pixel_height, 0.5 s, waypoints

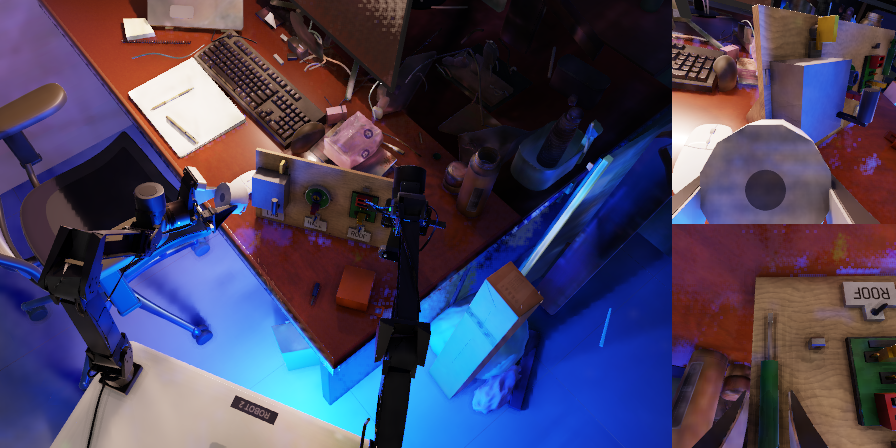R 158 1105 667, 12 89 43, -96 -1 28, 30. L -262 1133 739, 83 24 50, 54 -22 -81, 71. Camera 1244, 0 86 51, 100 0 0

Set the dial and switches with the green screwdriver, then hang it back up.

R407216136499500500501 L226199111500500500459
